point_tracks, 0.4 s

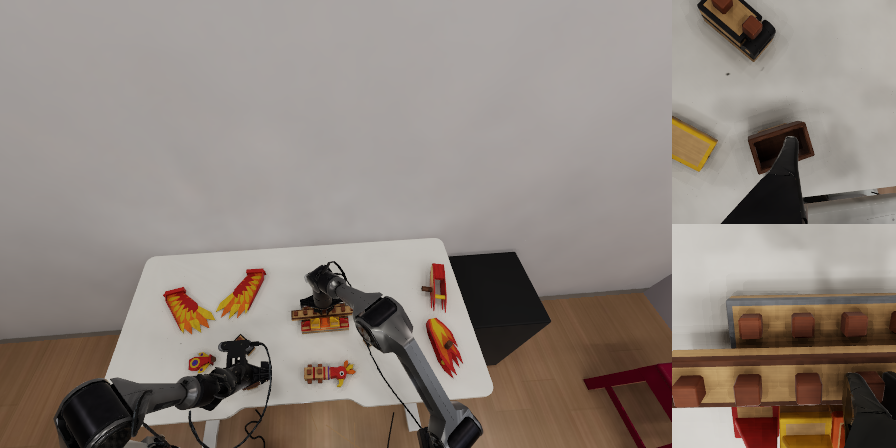R -40 289 1073, 2 63 77, 100 -9 5, 13. L -229 409 894, 14 27 95, 99 -12 -11, 72. Camera 1073, -1 -63 -77
0: (322.3, 293.6, 0.980)
1: (319.2, 310.7, 1.072)
2: (329.1, 309.7, 1.073)
10: (235.2, 378.1, 0.780)
11: (270.0, 368.9, 0.889)
12: (238.4, 371.3, 0.899)

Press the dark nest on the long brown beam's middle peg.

0: (322.3, 293.9, 0.980)
1: (321.2, 311.0, 1.072)
2: (327.1, 310.4, 1.073)
10: (235.8, 384.0, 0.796)
11: (263.3, 379.0, 0.909)
12: (230.7, 380.2, 0.906)
